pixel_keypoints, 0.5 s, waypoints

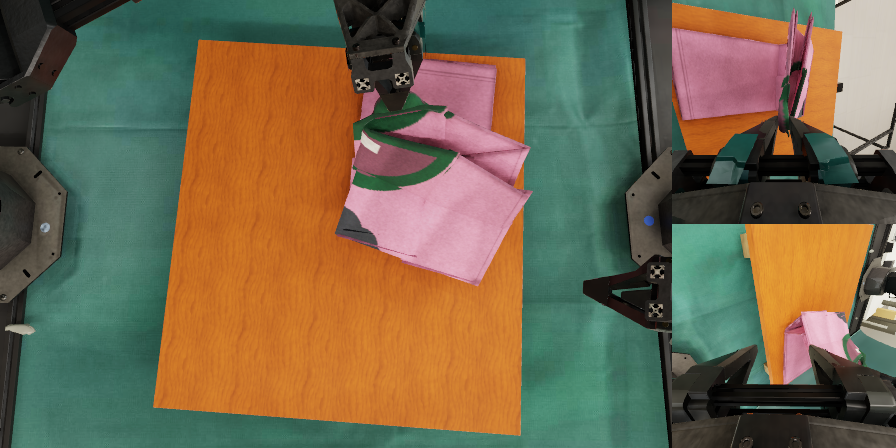R 262 69 558, -62 5 78, -77 -21 -60, 64. L 56 -119 545, 22 65 73, -9 76 -65, 11. Camera 782, -2 -19 -98

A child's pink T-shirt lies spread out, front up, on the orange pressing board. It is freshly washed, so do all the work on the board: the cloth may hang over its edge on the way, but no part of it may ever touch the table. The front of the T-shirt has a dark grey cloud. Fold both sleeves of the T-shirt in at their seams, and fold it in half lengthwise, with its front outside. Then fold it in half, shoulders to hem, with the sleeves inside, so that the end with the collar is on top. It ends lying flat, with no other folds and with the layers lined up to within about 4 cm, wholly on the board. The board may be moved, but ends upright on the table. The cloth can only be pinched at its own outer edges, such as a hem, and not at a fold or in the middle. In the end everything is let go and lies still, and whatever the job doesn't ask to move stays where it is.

R894621500800619502754600498 L550116728563266694561254679
